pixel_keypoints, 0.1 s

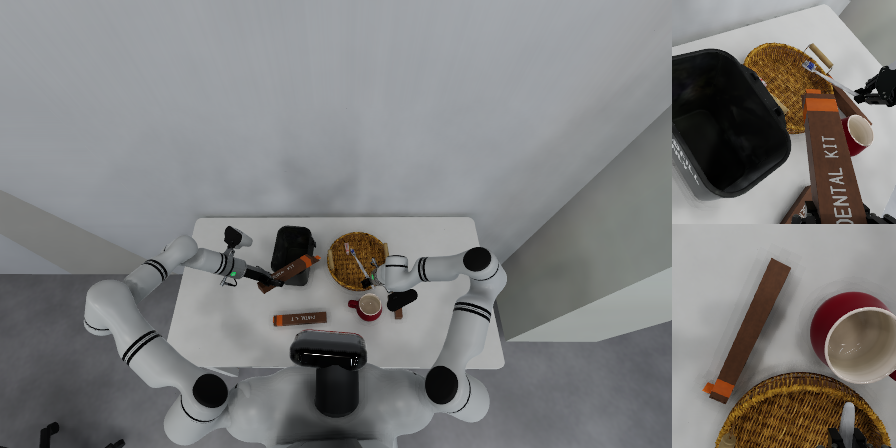R 118 196 1175, -12 24 96, -88 42 -21, 10. L -188 176 1069, 60 35 72, 63 35 -70, 35. Camera 1269, -2 -49 -87

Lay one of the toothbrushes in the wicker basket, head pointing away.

R540574523536577520531580523 L413562491446581499437574491
